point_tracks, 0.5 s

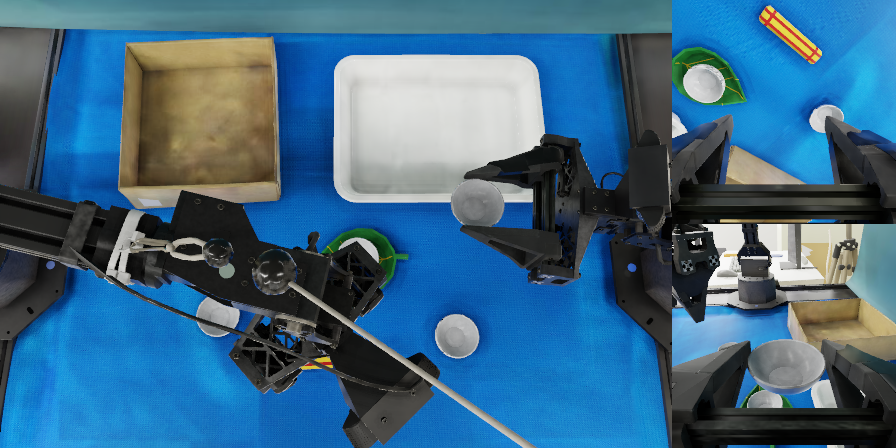R 147 -22 619, -99 -12 3, 12 -95 29, 53. L -24 103 609, -1 28 96, -74 64 -20, 69. Camera 798, 0 -28 -96
0: (592.9, 216.0, 0.616)
1: (475.6, 236.3, 0.608)
2: (479.0, 170.3, 0.629)
10: (308.5, 306.7, 0.494)
11: (280.0, 354.1, 0.600)
12: (345.0, 295.1, 0.618)

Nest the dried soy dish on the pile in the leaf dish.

0: (573.4, 218.2, 0.614)
1: (456.9, 221.3, 0.613)
2: (458.3, 192.0, 0.622)
10: (327.0, 232.8, 0.466)
11: (285.0, 281.2, 0.577)
12: (371.7, 250.8, 0.586)
